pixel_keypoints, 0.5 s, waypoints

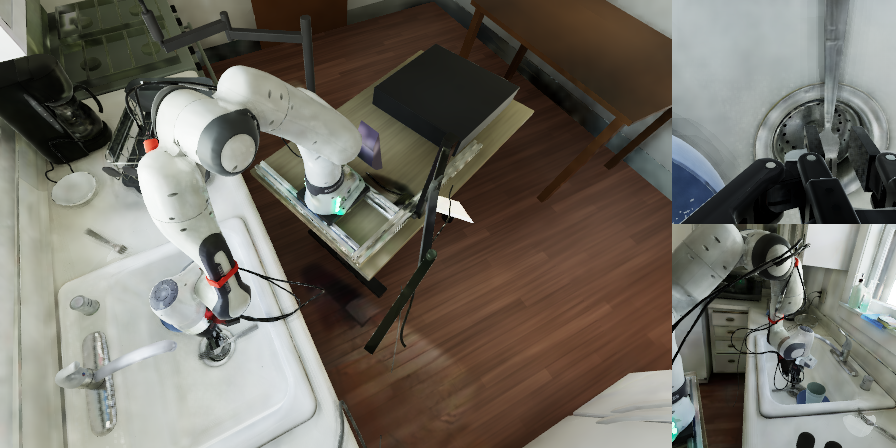R -362 345 984, 6 55 83, 48 72 -51, 24. Camera 904, 0 -48 -87

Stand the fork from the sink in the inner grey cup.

R371656523385665517388680522
